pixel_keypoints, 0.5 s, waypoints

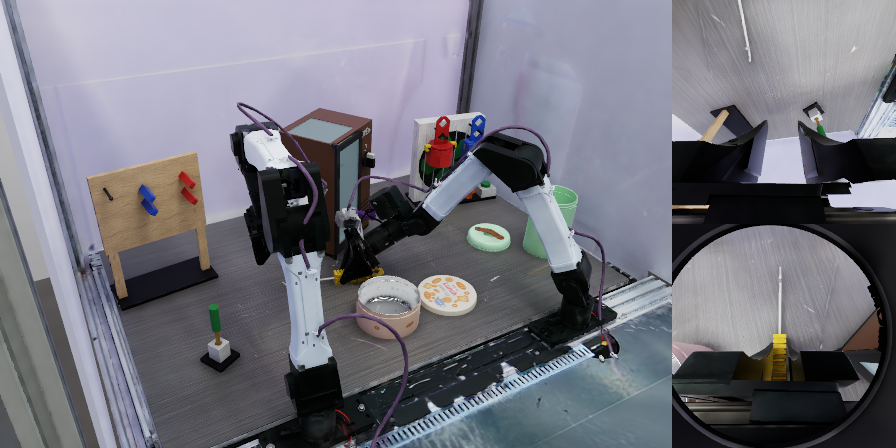R 17 122 1397, -85 52 6, -26 -50 83, 19. L -152 56 1213, 16 81 56, 26 51 -82, 44. Camera 853, 0 -85 -52

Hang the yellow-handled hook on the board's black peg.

R550537500511589492504565508 L412468500429554498424527502
